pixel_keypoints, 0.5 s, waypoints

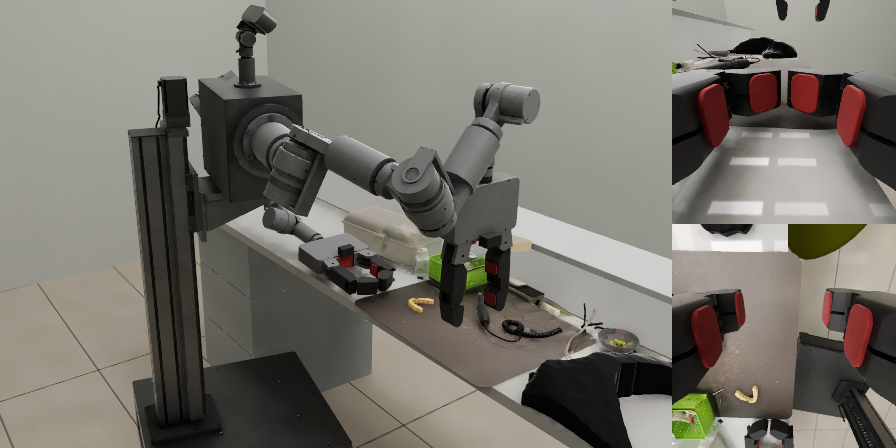R 293 182 1541, 1 94 34, -83 20 -52, 106. L 123 167 1902, 57 37 -74, -82 24 -51, 2. Base. Camera 848, 0 -94 -34

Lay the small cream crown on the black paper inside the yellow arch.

R640550500657617499616638501 L521564499545594500550592498 B500500500
